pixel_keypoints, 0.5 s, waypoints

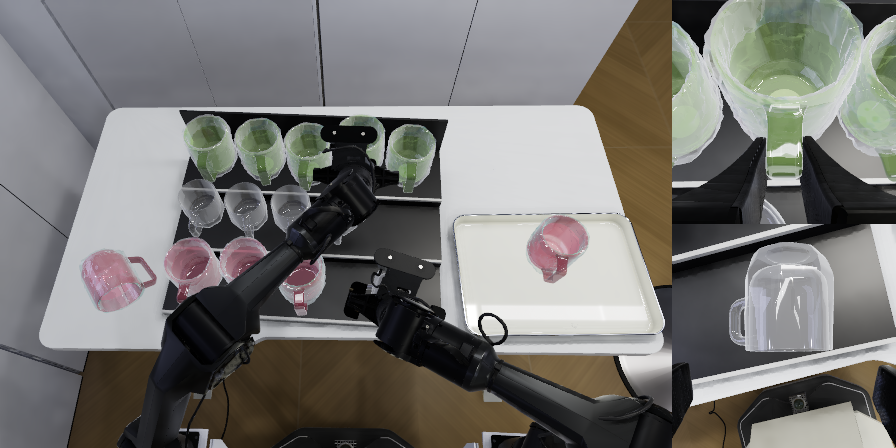R 92 138 755, 5 8 100, 95 29 -7, 99. L 40 -104 842, 9 -31 95, 100 5 -8, 18. Camera 881, -2 -46 -89

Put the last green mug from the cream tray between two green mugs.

R558650523520610521592636517 L519446529526426527515425525
